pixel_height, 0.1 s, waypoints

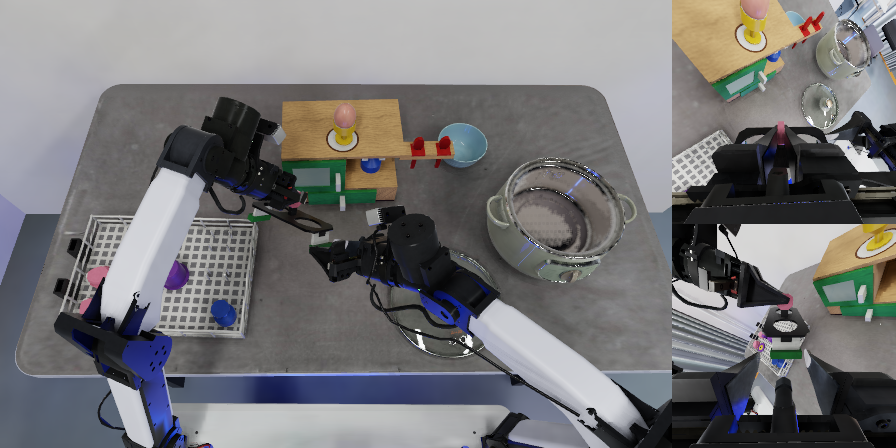R -9 662 296, -77 47 43, 63 64 44, 61. L -68 654 390, 52 83 20, 76 -34 -56, 9. Camera 915, 1 89 46, 100 -1 0

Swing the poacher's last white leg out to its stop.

R340252263500500499501 L296197262500502497491
